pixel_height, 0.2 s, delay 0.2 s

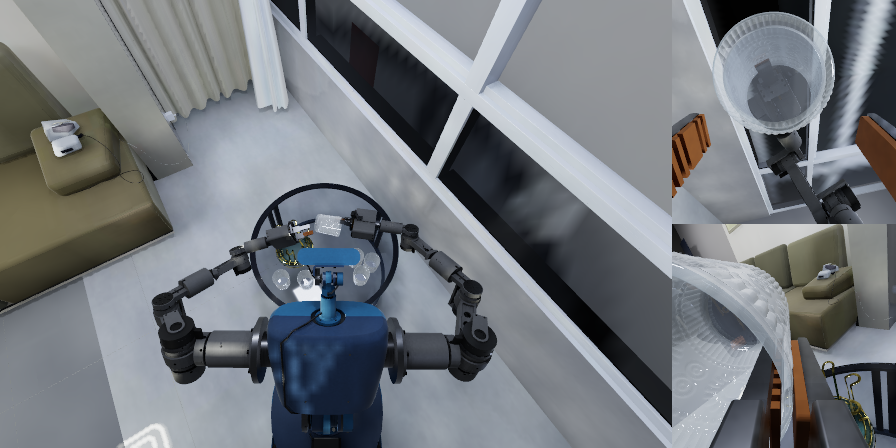R 34 1081 596, -98 6 17, 18 31 93, 3. L -82 1077 548, 96 -14 25, -11 -98 -15, 68. Camera 1500, 2 88 47, 100 -2 0

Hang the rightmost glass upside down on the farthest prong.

R337220421500499500497 L310230422499499500501
